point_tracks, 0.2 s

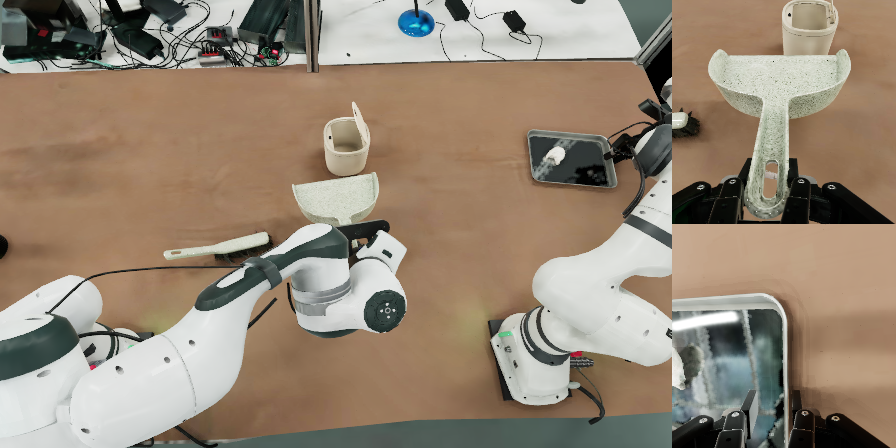R 873 -209 1332, -45 34 83, 89 27 37, 33. L 34 54 974, -11 -24 96, 98 -16 7, 28. Camera 1133, 1 -43 -90
0: (652.5, 138.5, 1.233)
1: (606.5, 155.2, 1.322)
2: (617.5, 160.7, 1.342)
10: (359.4, 265.1, 0.858)
11: (361.1, 245.8, 0.976)
12: (340.5, 249.3, 0.972)

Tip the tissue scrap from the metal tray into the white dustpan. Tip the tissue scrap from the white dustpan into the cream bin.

0: (648.2, 139.3, 1.243)
1: (602.9, 155.7, 1.334)
2: (614.2, 161.2, 1.353)
10: (359.4, 265.1, 0.858)
11: (355.1, 246.8, 0.975)
12: (346.5, 248.3, 0.973)
